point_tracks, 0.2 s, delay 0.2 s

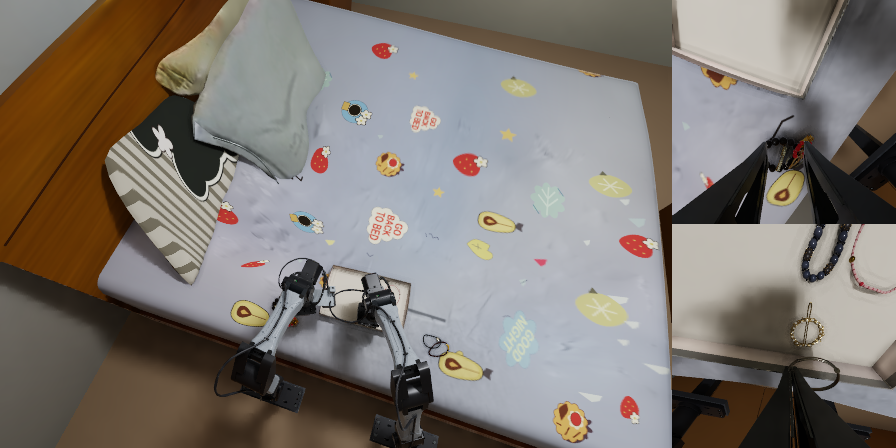R 113 333 1269, -10 47 88, 99 14 4, 4. L -99 275 1258, 3 39 92, 9 91 -39, 39. Camera 1375, 0 -43 -90
0: (375.4, 311.2, 1.163)
1: (365.3, 319.8, 1.268)
2: (372.1, 320.7, 1.269)
10: (303.1, 296.6, 1.148)
11: (307.7, 312.7, 1.246)
12: (306.6, 295.5, 1.269)

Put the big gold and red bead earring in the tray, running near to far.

0: (357.8, 301.1, 1.167)
1: (348.5, 309.8, 1.272)
2: (354.3, 310.8, 1.274)
10: (287.2, 302.3, 1.151)
11: (289.5, 320.2, 1.245)
12: (293.9, 301.0, 1.273)
